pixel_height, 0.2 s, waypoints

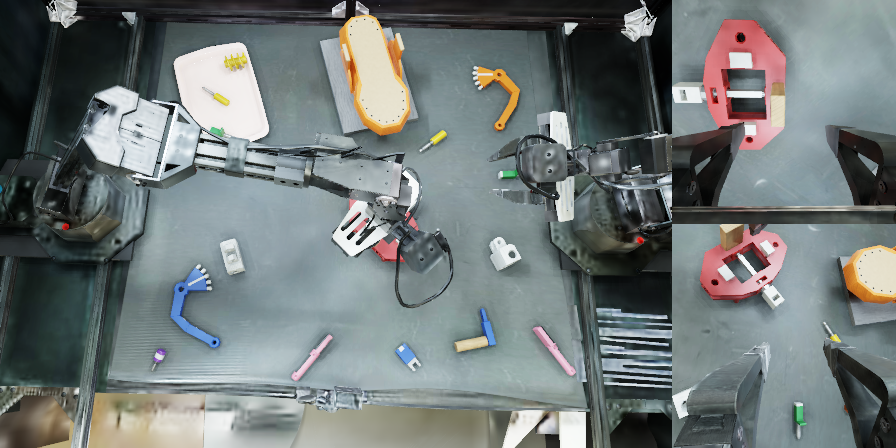R 251 750 297, -69 70 16, -8 -29 95, 42. L 58 831 238, -4 100 1, -71 -2 -71, 69. Camera 937, 1 96 28, 100 -1 0

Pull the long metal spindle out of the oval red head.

R489175177510491516501 L370228118499502497500
